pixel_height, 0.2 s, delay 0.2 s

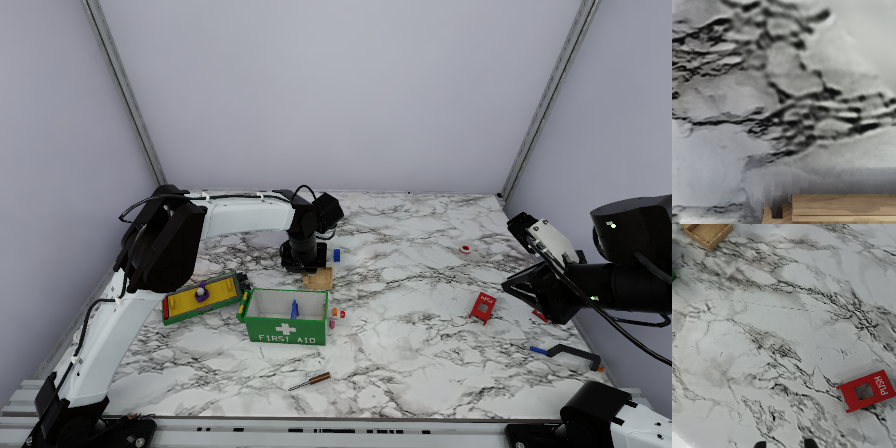R 286 405 335, -43 69 58, 81 1 59, 15. L -66 625 553, 0 97 25, 100 0 -1, 13. Camera 643, 1 65 76, 100 -1 0

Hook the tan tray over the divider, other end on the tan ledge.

R513285238500500500501 L307271019500500500487
